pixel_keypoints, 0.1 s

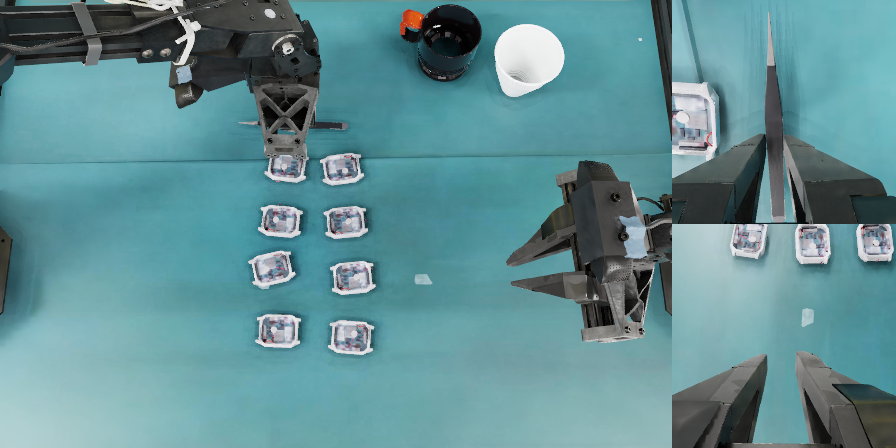R 179 46 652, -70 24 67, -6 -96 28, 12. L -51 -125 825, 0 28 96, 3 -96 28, 8. Camera 783, -1 -28 -96

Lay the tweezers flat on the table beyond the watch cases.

R808530500686592501682551499 L451280517458339513457361516
